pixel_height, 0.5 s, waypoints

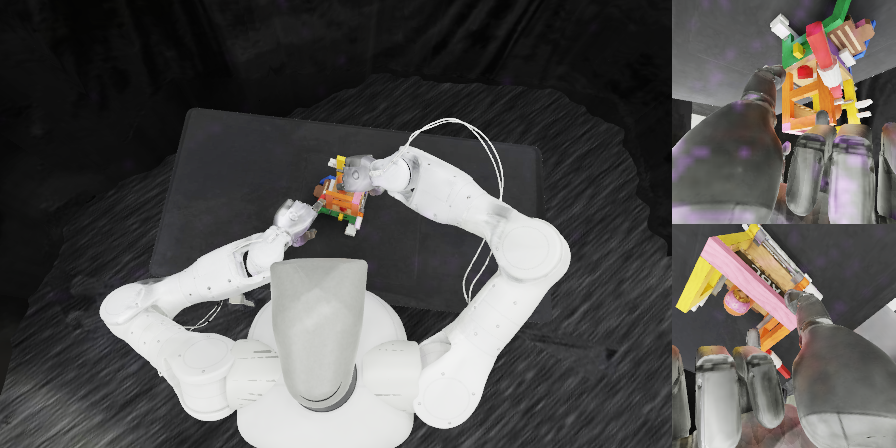R 57 1034 427, 10 94 32, 96 0 -29, 46, tips -50 -69 200, -48 -126 201, -24 -78 98, -3 -82 92, 18 -87 80. L -69 1071 346, 20 92 34, 21 -38 90, 56, tips -51 61 200, -50 127 200, -25 75 101, -5 78 96, 15 80 86. Camera 1288, -1 96 30, 100 1 0

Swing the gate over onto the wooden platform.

R361187237500500500499i500500500r500500500 L314219217500500500503t500500500i500500500l500500500
